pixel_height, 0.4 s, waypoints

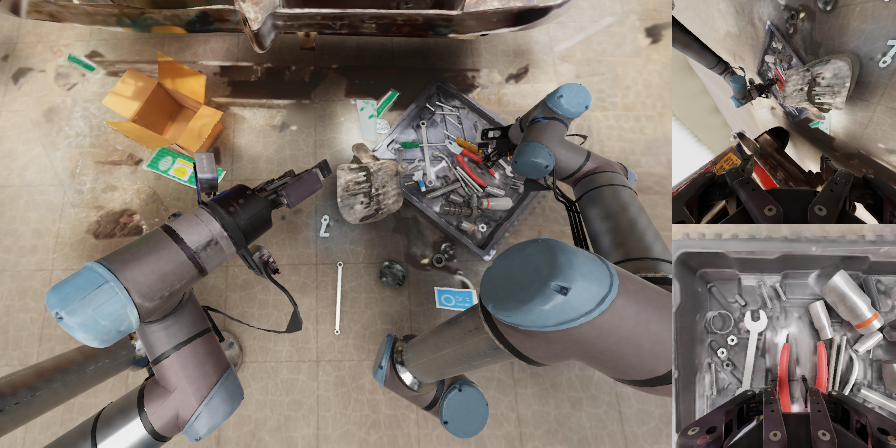R 481 775 335, 0 100 0, -67 0 -74, 33. L -51 379 151, 61 47 64, -69 71 13, 87. Camera 814, -2 99 16, 100 2 0

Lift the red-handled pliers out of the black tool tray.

R484162039500500500499 L399237436482516446500
